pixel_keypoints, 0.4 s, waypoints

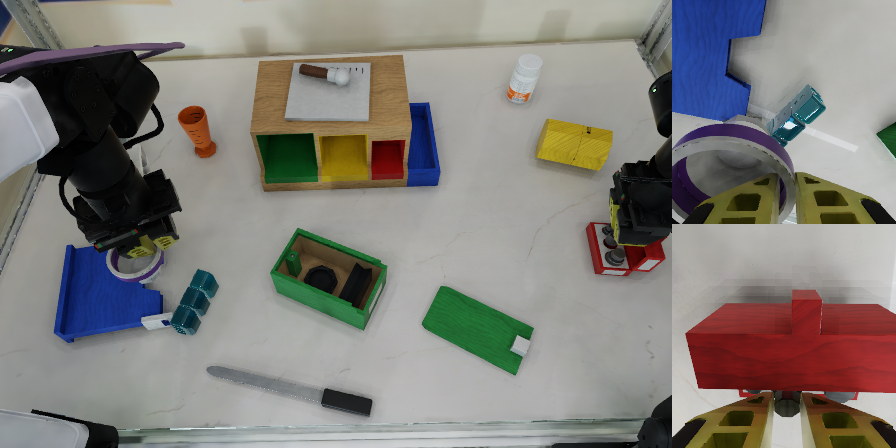R 395 9 649, 4 52 85, -12 85 -51, 12. L -217 25 567, 5 53 84, 90 -39 20, 6. Camera 619, -5 -54 -84

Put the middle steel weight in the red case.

R828435507779504500781522509 L278441500331525499314535501
